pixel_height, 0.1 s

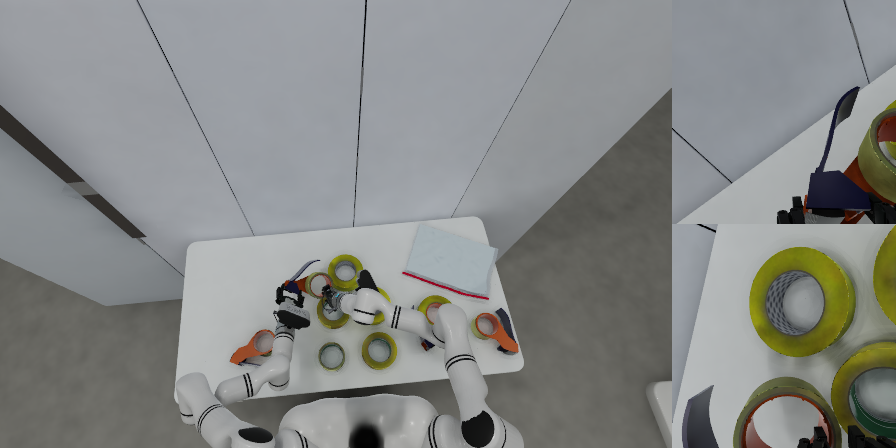R -53 1273 358, -34 88 34, 42 47 -78, 17. L -171 1240 368, -2 53 85, 87 43 -25, 51. Camera 1397, -1 90 45, 100 2 0

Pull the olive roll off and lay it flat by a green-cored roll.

R327296125500500500499 L291291156500500500459
